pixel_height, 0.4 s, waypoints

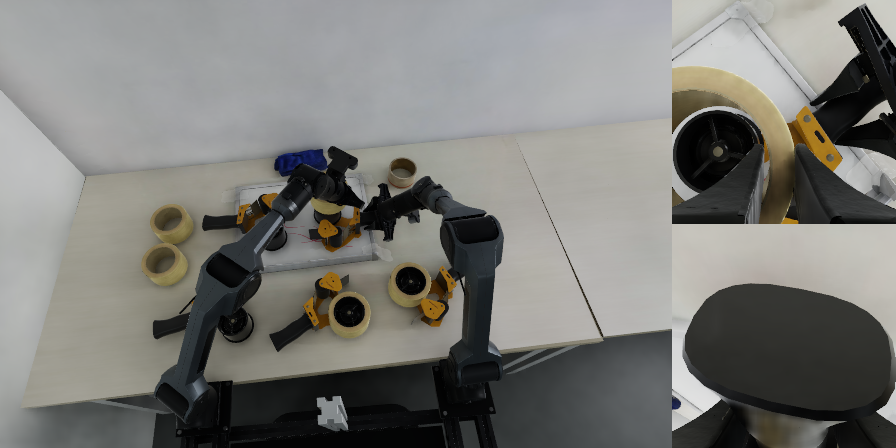R 77 962 566, -60 79 13, 5 20 -98, 46. L 0 841 571, 27 88 39, 82 0 -57, 16. Camera 1001, -2 87 50, 100 2 0

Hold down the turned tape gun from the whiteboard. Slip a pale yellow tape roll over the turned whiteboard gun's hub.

R369220039500499500455 L339198145500499500484
